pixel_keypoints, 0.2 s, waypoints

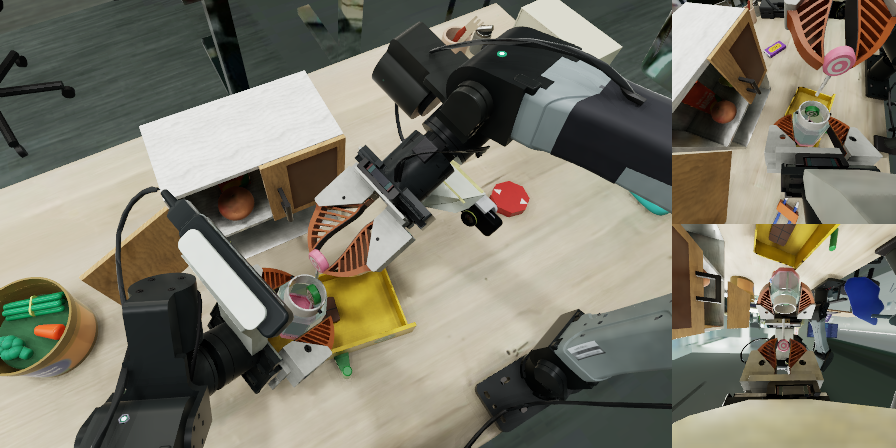R -9 32 441, -72 68 17, 62 73 -28, 25. L -46 108 542, 56 -22 80, 67 69 -27, 63. Camera 659, 0 -46 -89

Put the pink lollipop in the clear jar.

R573431516481530503499563511 L396686500482652504449594496
